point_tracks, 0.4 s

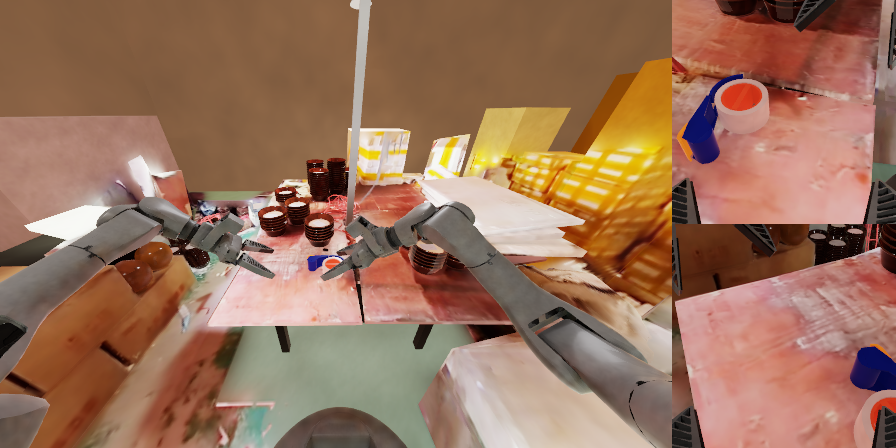R -13 140 648, -69 43 59, 39 -47 80, 119. L -226 134 656, 71 46 53, 30 49 -82, 119. Base. Camera 644, 0 -86 -51
0: (358.7, 252.6, 0.577)
1: (323.5, 278.6, 0.592)
2: (339.8, 252.7, 0.703)
10: (237.2, 248.8, 0.592)
11: (271.5, 276.6, 0.599)
12: (270.9, 250.3, 0.713)
base: (0.000, 0.000, 0.000)

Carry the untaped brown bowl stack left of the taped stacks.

0: (358.7, 252.7, 0.577)
1: (323.5, 278.6, 0.593)
2: (339.8, 252.7, 0.703)
10: (237.2, 248.8, 0.592)
11: (271.5, 276.7, 0.599)
12: (270.8, 250.4, 0.713)
base: (0.019, 0.004, -0.005)
